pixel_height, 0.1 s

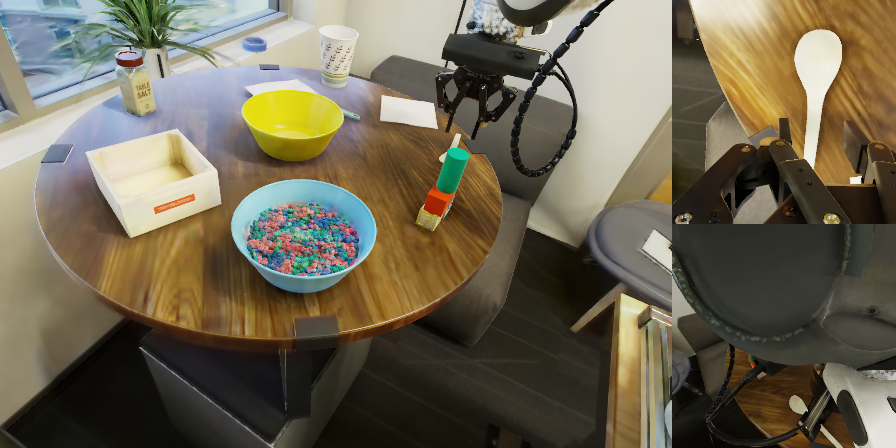R 271 345 673, 2 100 1, -92 2 40, 43. Camera 396, 7 67 74, 99 -10 0

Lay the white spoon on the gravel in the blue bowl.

R461128054499498503501
